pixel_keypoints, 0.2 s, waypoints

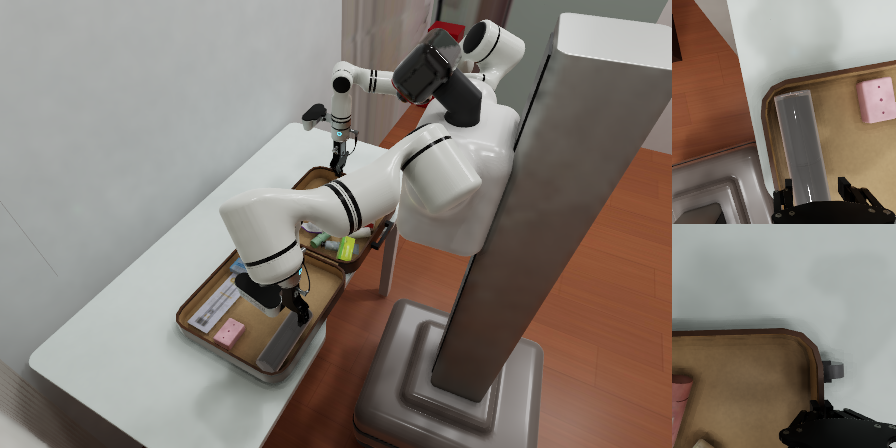R 11 -166 1350, -1 70 72, 47 -63 62, 6. L -101 200 931, -3 68 73, -80 -46 40, 55. Camera 894, 0 -70 -71

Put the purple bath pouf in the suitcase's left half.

R504378500502426502504422498 L461565524452597523472624523
